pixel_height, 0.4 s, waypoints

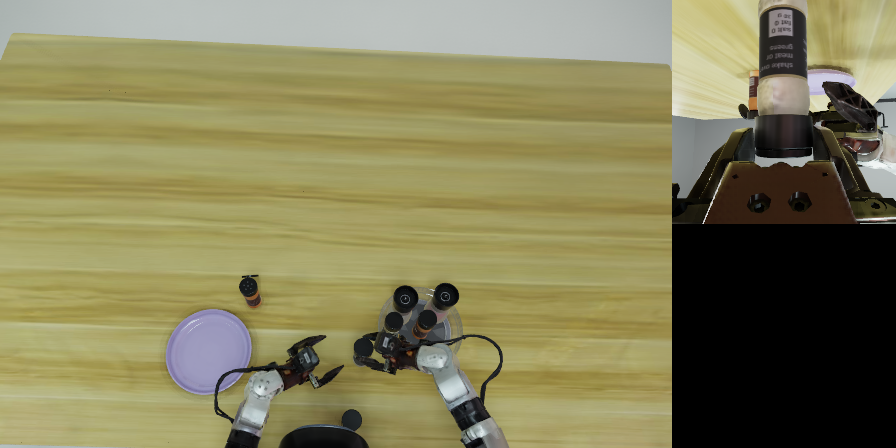R 78 1062 237, -81 52 26, -31 -1 -95, 40. L 9 1106 236, 80 35 49, -52 1 85, 65. Camera 1218, 2 90 44, 100 -2 0

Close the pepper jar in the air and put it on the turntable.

R397344162500524502460 L302345108497474502501
